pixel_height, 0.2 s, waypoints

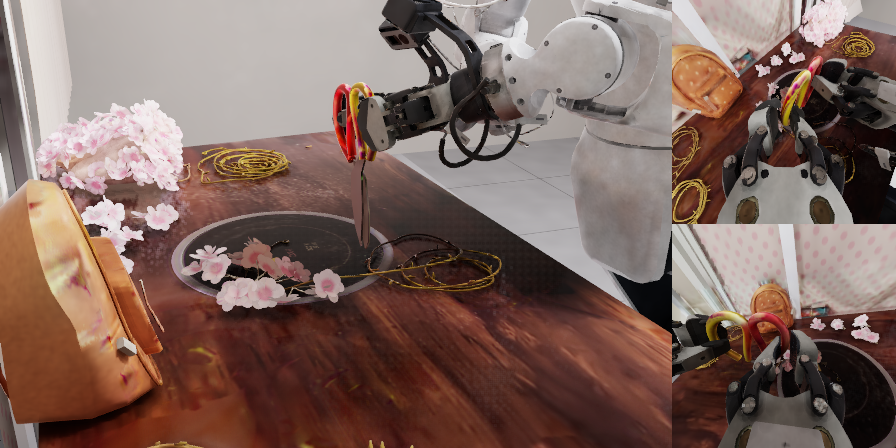R 6 226 891, -89 -1 -45, -45 18 88, 12. L 42 212 805, -81 38 45, 51 7 86, 13. Camera 438, 0 38 92, 100 0 0

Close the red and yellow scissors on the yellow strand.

R341120210496500499488 L374128223502499501487
